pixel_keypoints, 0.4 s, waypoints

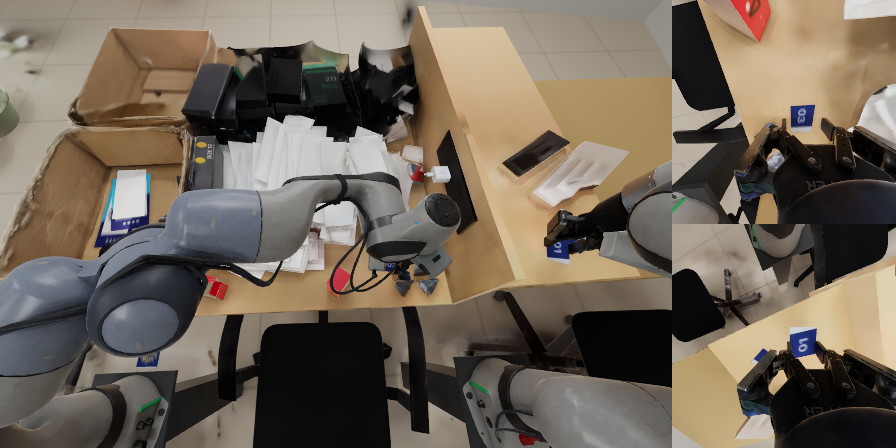R 463 43 561, -3 40 91, -95 -31 10, 45. L 174 113 794, -5 40 91, 12 -91 41, 64. Camera 793, 3 -40 -92

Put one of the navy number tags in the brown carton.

R780495500730533504717528497 L569542528559539525558583522
